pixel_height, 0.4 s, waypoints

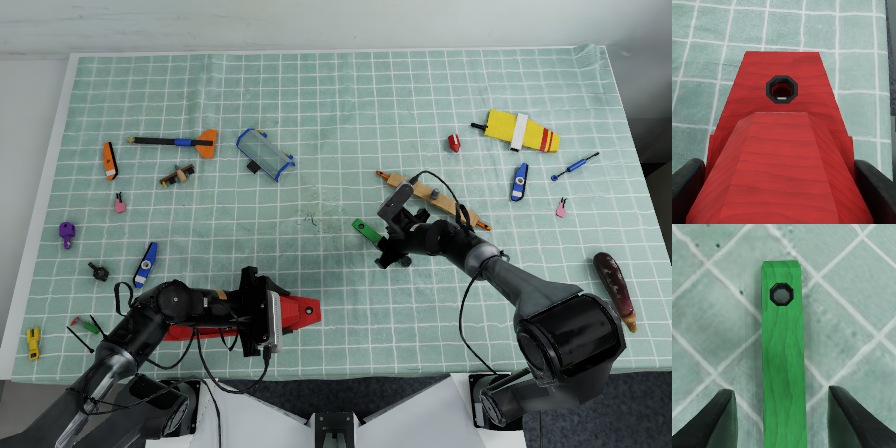R 104 882 306, -38 87 32, 65 1 76, 37. L -90 788 133, 66 75 7, 10 0 -100, 58. Camera 928, 0 93 36, 100 0 0

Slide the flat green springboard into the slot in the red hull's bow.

R377236017502501500501 L283313140500500500487
